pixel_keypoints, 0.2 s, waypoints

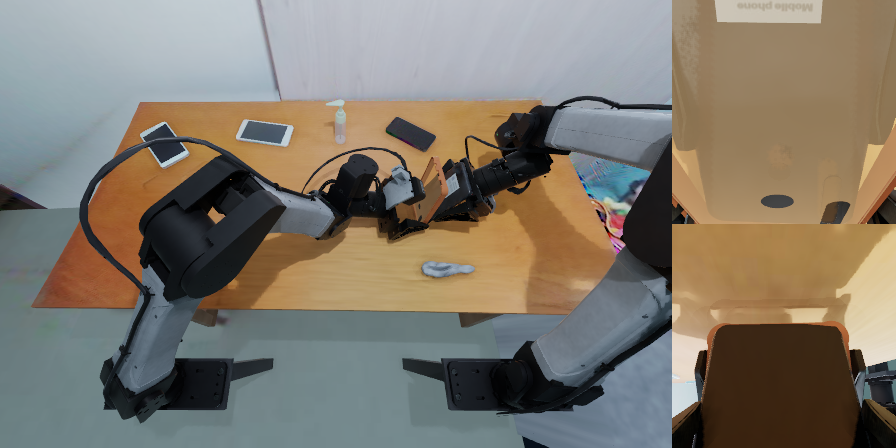R 213 -47 569, -74 35 58, 9 90 -43, 75. L 183 -34 595, 95 6 31, 8 90 -43, 84. Camera 565, -1 -43 -90

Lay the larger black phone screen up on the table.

R666427491599438490608489500 L533471500585506504577451496
